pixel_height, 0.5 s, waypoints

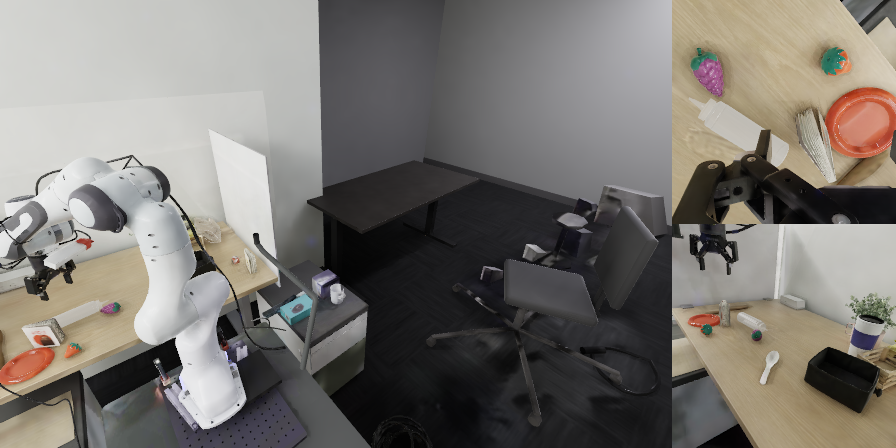R -951 716 824, -8 100 -3, -11 -4 -99, 88. Camera 958, 0 48 88, 100 0 0

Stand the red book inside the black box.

R031307175502457521500
